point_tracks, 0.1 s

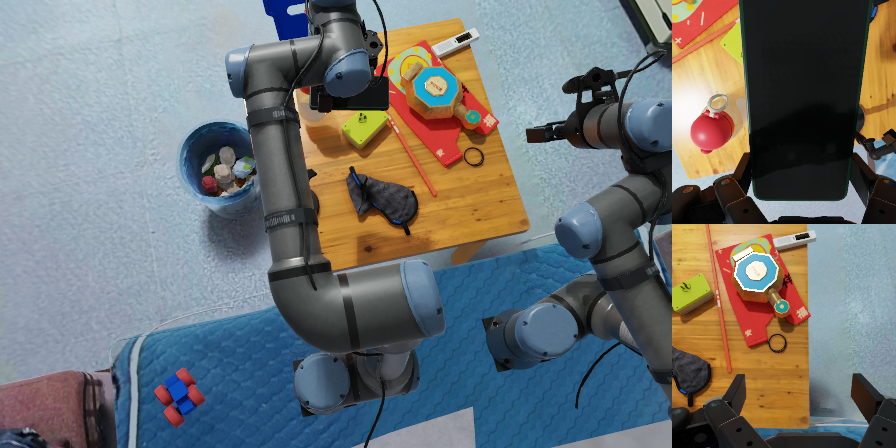R 432 -193 1045, -12 -17 98, 97 -22 8, 88. L -25 -277 1096, -6 31 95, -1 95 -31, 79. Camera 1357, 0 -30 -95
0: (584.9, 127.7, 0.927)
1: (524.7, 134.0, 1.041)
2: (574.7, 123.2, 1.049)
10: (326.9, 58.8, 0.982)
11: (323.9, 114.1, 1.081)
12: (324.9, 73.1, 1.111)

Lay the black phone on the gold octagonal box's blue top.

0: (563.5, 113.9, 0.929)
1: (502.5, 128.1, 1.037)
2: (548.1, 109.7, 1.054)
10: (327.0, 58.8, 0.982)
11: (324.0, 111.1, 1.083)
12: (324.8, 75.9, 1.109)
